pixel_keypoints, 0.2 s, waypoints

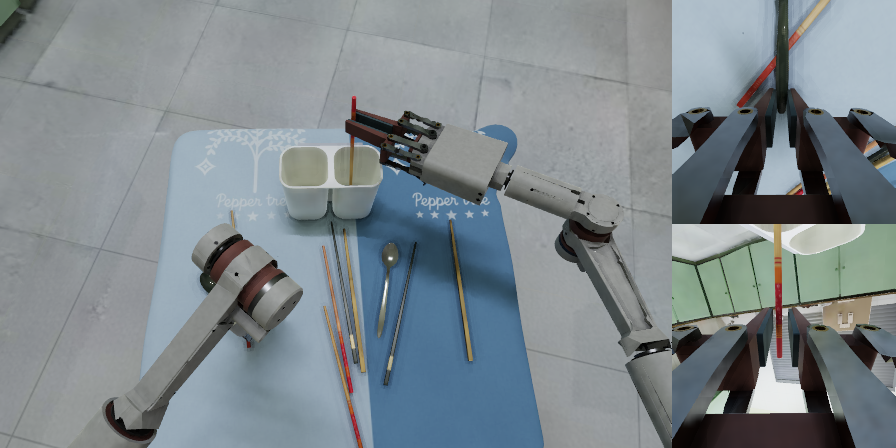R 33 -137 630, -87 -39 30, -49 72 -49, 14. L -111 148 698, -2 40 92, 60 -73 33, 9. Camera 718, 3 -40 -92

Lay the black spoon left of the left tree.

R613402493540336504521377483 L413612467429633471420651474
